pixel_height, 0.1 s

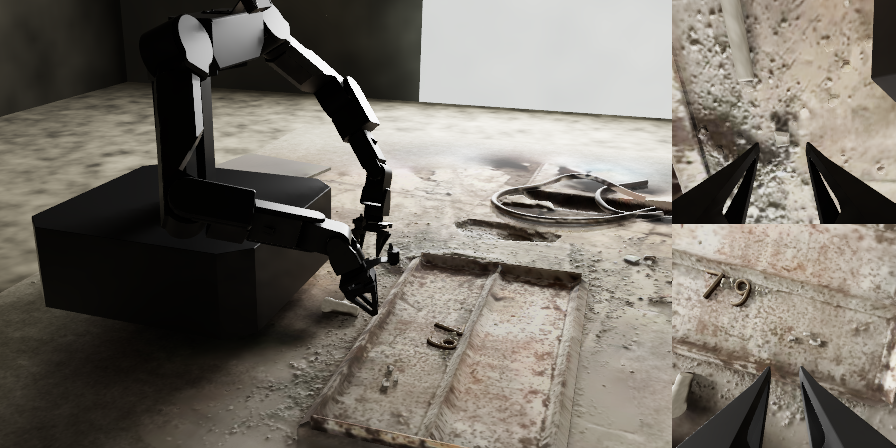R 79 732 1487, 45 89 -4, -8 0 -100, 32. L 94 841 2067, -12 96 -23, -89 -1 45, 53. Camera 879, 0 34 94, 100 0 0

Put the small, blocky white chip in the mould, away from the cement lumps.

R373307147500500500501 L368255028500500500501
